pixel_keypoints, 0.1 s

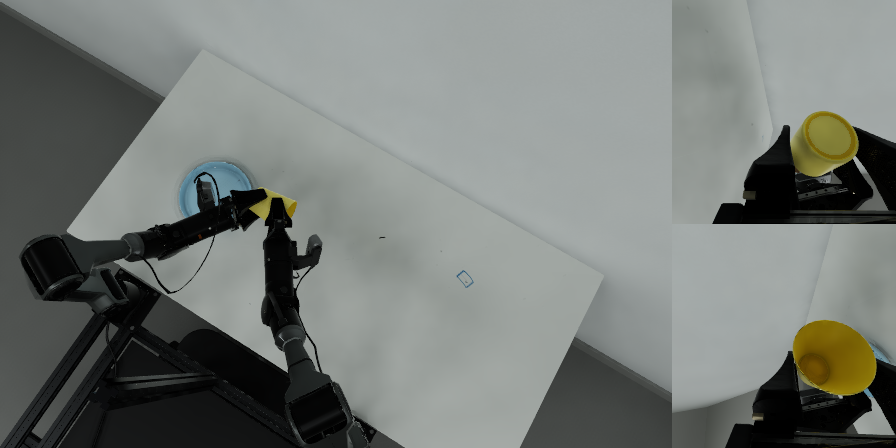R -128 -23 1191, -9 -86 50, -15 51 85, 71. L -164 -48 1204, 90 -38 23, 8 -36 -93, 70. Camera 1347, 0 -25 -97

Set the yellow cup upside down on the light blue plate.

R443558500442469504440498497 L374499498424457507426476489
